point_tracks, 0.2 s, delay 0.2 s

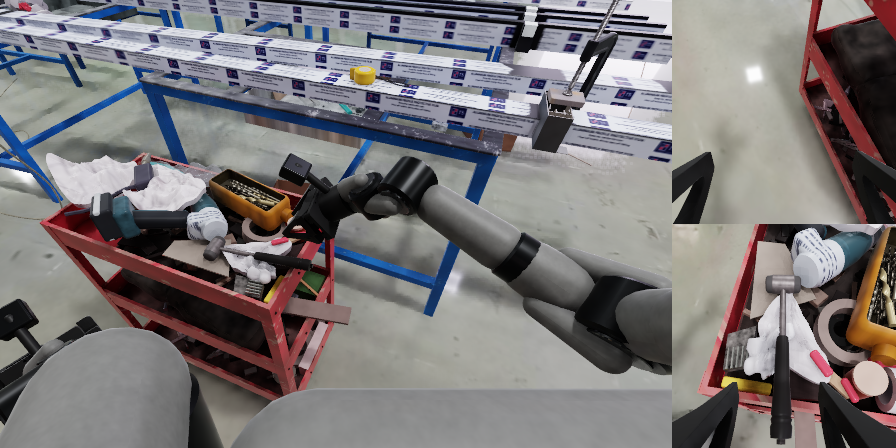R -80 -2 623, -76 32 57, 23 -69 69, 51. L -468 218 564, -57 10 82, 67 -52 53, 89. Base. Camera 407, 0 -71 -70
0: (342.7, 200.2, 0.555)
1: (287.3, 236.6, 0.599)
2: (299.1, 210.8, 0.647)
10: (51.3, 371.4, 0.466)
11: (94.3, 330.5, 0.592)
12: (22.8, 377.0, 0.535)
base: (0.000, 0.000, 0.000)

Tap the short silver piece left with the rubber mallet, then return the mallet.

done
